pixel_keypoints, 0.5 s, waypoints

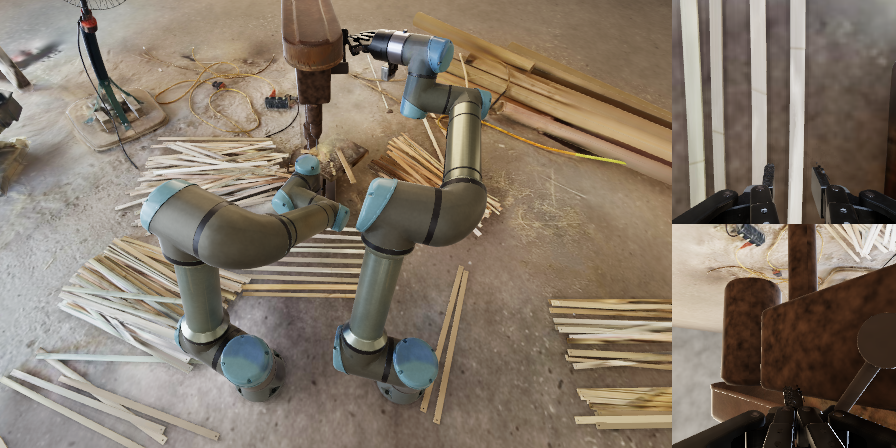R 31 -543 957, -75 -43 51, -65 62 -44, 0. L -92 -3 1237, -2 56 83, 1 -83 56, 33. Camera 1072, 3 -55 -83

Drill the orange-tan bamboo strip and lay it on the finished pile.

R543233500512224498509225502 L476477522476498518476511524
